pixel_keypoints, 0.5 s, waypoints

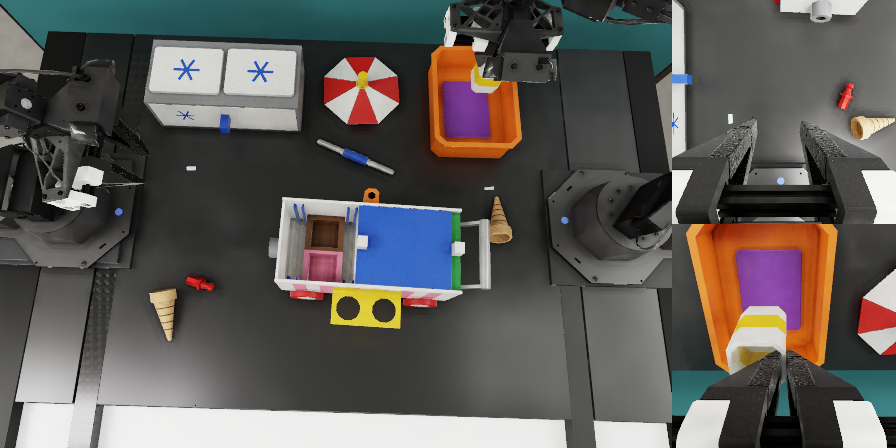R 226 -251 715, -2 26 97, -100 -3 -1, 3. L -252 -75 595, 49 24 84, -4 96 -26, 33. Camera 791, 1 -26 -97

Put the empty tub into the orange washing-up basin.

R669187535649267529637266529 L209354500301444499307382501
